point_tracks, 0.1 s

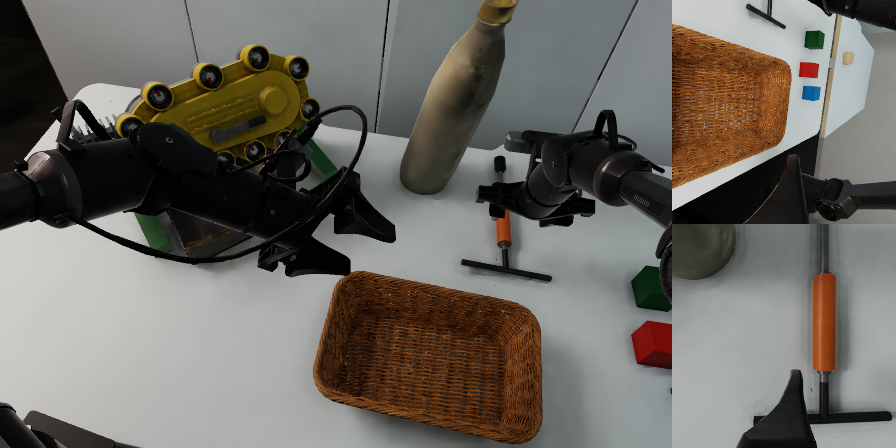R 294 -14 802, 5 30 95, 99 14 -9, 69. L 26 24 532, 83 35 44, 56 -50 -66, 70. Camera 715, 2 -61 -79
0: (546.2, 187.7, 0.687)
1: (491.5, 211.6, 0.806)
2: (548.2, 219.0, 0.797)
10: (259.7, 205.6, 0.479)
11: (387.3, 225.5, 0.502)
12: (337.2, 265.5, 0.561)

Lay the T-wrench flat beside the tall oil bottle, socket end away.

0: (546.6, 184.2, 0.680)
1: (490.5, 208.5, 0.798)
2: (548.2, 215.8, 0.791)
10: (259.7, 205.6, 0.479)
11: (387.4, 225.5, 0.502)
12: (337.1, 265.5, 0.561)
